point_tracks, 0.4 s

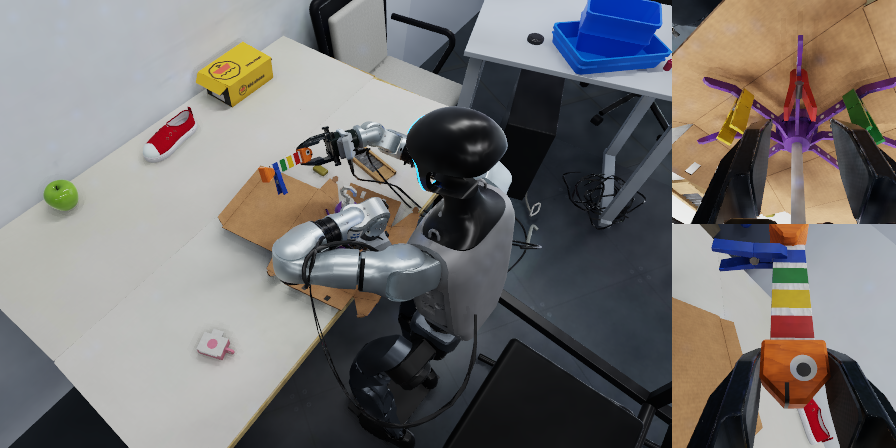R -75 -158 1065, -91 33 -23, -24 -90 -36, 34. L 59 60 1032, -7 47 88, -88 38 -27, 37. Camera 958, 0 -59 -81
0: (350.8, 139.8, 1.093)
1: (306.5, 166.1, 1.074)
2: (300.4, 143.8, 1.055)
10: (369.7, 226.3, 0.926)
11: (351.3, 256.2, 1.025)
12: (373.4, 246.0, 1.040)

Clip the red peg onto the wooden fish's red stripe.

0: (349.9, 143.5, 1.091)
1: (304.3, 164.4, 1.061)
2: (299.3, 147.8, 1.060)
10: (368.2, 232.6, 0.948)
11: (350.0, 261.4, 1.046)
12: (371.9, 251.1, 1.062)
